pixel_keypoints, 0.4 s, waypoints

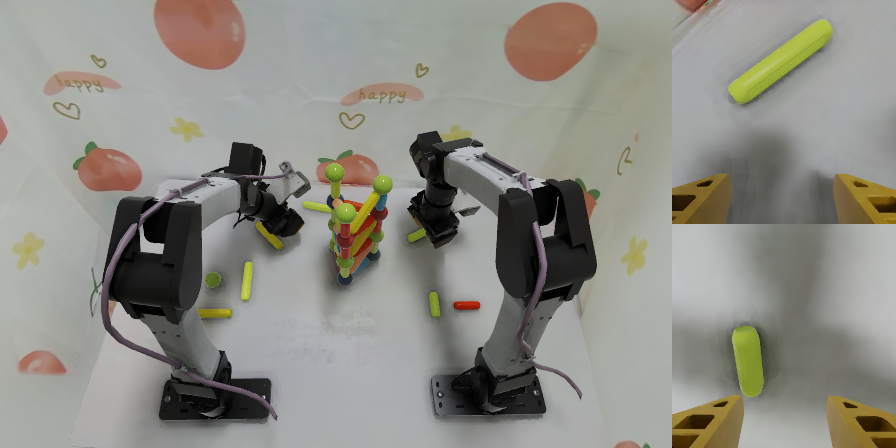R 201 16 889, 5 52 85, 45 75 -48, 42. L -104 -20 924, 47 17 87, 62 63 -46, 50. Camera 829, -1 -52 -85

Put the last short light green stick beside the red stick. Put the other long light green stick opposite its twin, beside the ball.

R598447506578477507596512506 L429448514473483504458447507
